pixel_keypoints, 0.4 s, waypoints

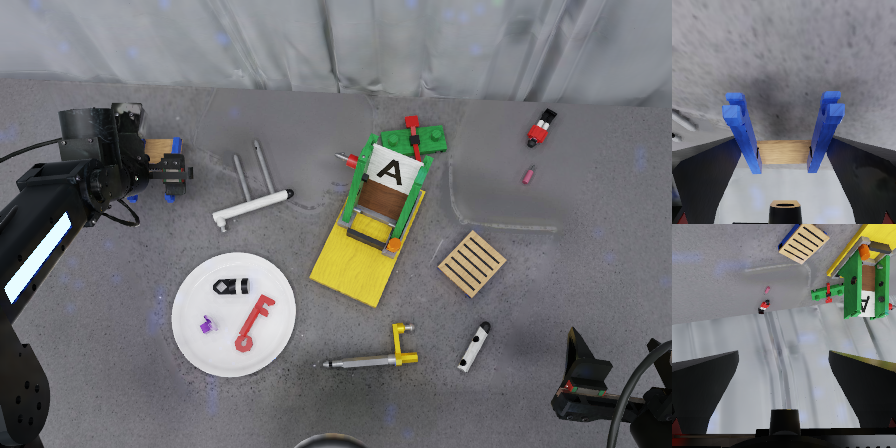R 269 118 470, 2 -51 86, -99 -15 -7, 81. L -290 -83 776, 2 -18 98, -100 -2 2, 70. Camera 768, 0 -31 -95

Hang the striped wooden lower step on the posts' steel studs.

R832727498766666546694593500 L332441445369432455395448440
